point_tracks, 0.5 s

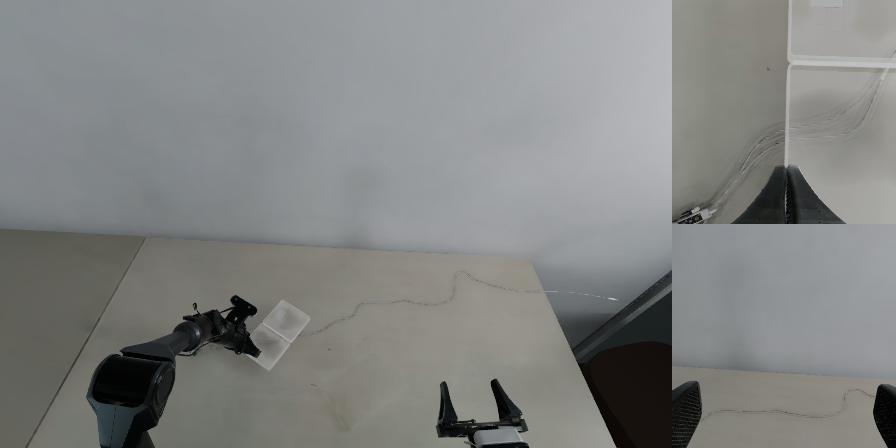R 267 325 683, -6 -77 64, 100 -2 7, 100. L -252 324 955, 16 45 88, 84 41 -36, 2. Camera 964, 3 -69 -72
0: (491.6, 460.7, 0.606)
1: (441.1, 389.4, 0.679)
2: (499.8, 386.2, 0.687)
10: (225.8, 333.5, 0.849)
11: (248.0, 342.9, 0.951)
12: (242.1, 338.6, 0.959)

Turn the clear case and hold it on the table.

0: (491.7, 458.4, 0.606)
1: (440.7, 387.6, 0.680)
2: (500.1, 383.7, 0.685)
10: (228.7, 331.5, 0.847)
11: (250.9, 340.9, 0.948)
12: (245.7, 336.9, 0.956)
